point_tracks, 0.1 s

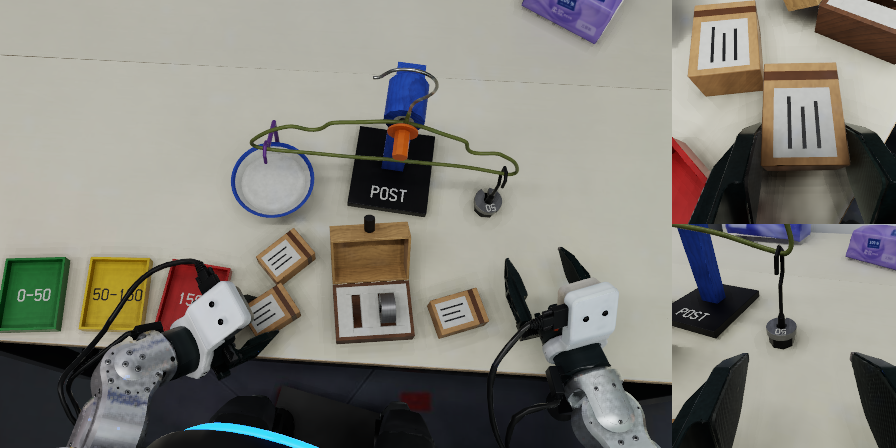R 224 43 671, -20 -82 54, 98 -19 8, 58. L -88 110 701, 66 -18 73, 55 78 -30, 42. Camera 712, 0 -35 -94
0: (582.6, 364.2, 0.607)
1: (503.4, 269.4, 0.668)
2: (570.5, 255.7, 0.674)
10: (171.9, 353.1, 0.614)
11: (274.2, 340.6, 0.692)
12: (246.9, 296.7, 0.711)

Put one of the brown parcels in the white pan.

0: (582.7, 364.2, 0.607)
1: (503.1, 269.5, 0.668)
2: (570.7, 255.6, 0.675)
10: (162.5, 344.5, 0.589)
11: (268.5, 330.6, 0.668)
12: (242.0, 288.7, 0.686)
